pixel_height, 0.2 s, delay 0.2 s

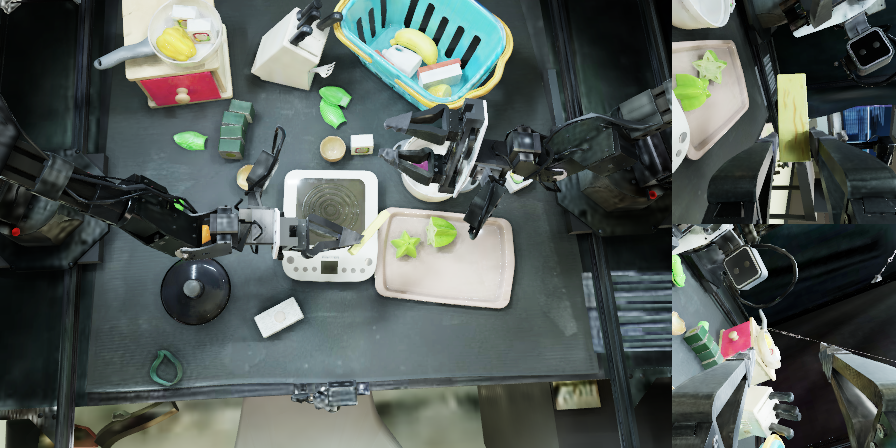R 67 659 274, -100 -5 8, 8 -93 35, 49. L 19 722 155, 99 15 5, 16 -98 -14, 24. Camera 881, -1 97 24, 100 1 0

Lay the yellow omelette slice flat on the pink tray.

R388100234480510502501 L377244162515516511476
